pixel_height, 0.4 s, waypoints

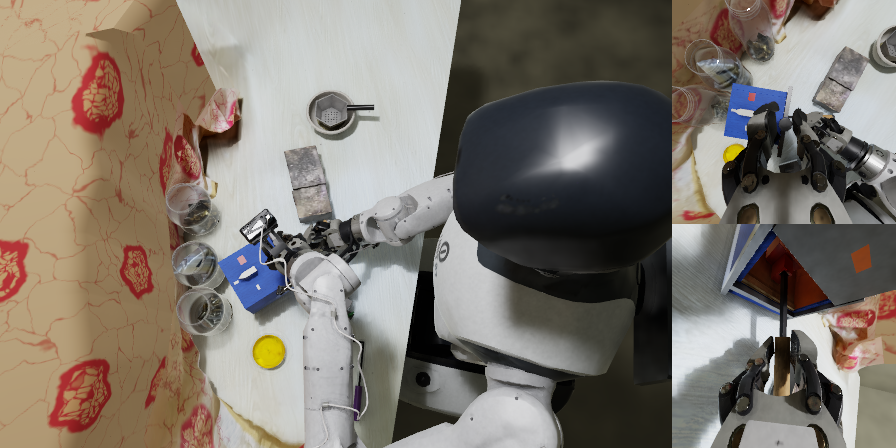R -77 1138 274, -87 48 -12, -46 -71 53, 23. L -133 976 239, -48 71 51, 73 0 68, 18. Camera 1206, 0 96 27, 100 0 0

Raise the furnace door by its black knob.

R309248067500510498477 L274242231500500500482
